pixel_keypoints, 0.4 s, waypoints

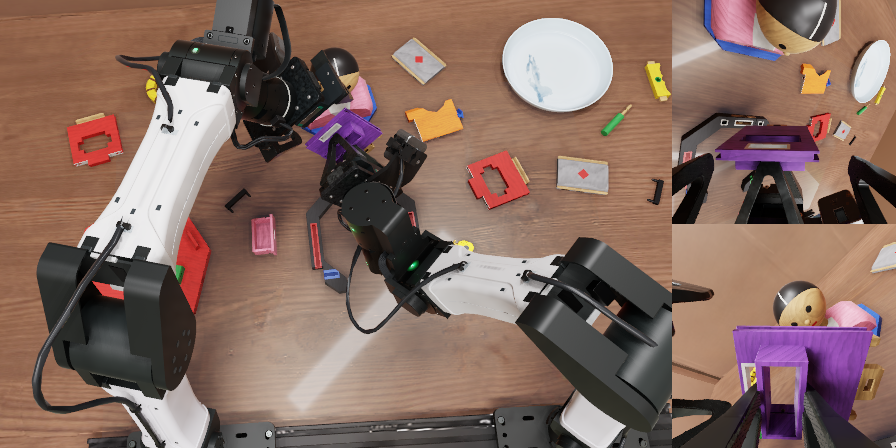R 9 -108 788, -28 -79 54, 65 25 72, 27. L -21 -142 755, 54 2 84, 72 -53 -45, 92. Camera 850, -2 -33 -94

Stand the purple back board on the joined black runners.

R533480498503373507512380483 L432324516521312513458391514
